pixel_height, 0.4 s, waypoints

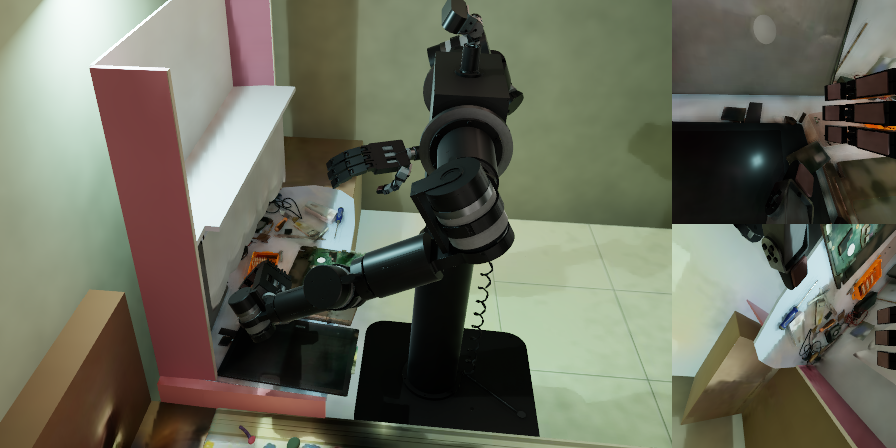R 121 1184 1976, -40 67 -62, -88 -9 46, 117, tips -36 86 166, 67 209 226, 63 236 201, 63 256 169. L -223 1322 1463, 36 86 36, 66 4 -75, 69, tips -26 -96 160, -15 -168 178, -23 -191 154, -22 -209 125. Camera 1361, 0 56 83, 100 0 0

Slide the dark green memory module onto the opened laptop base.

R369186177500500500499t501501499i500500500m500500500r500500500 L264311037500500500494t501500500i496506496m496506496r496506496
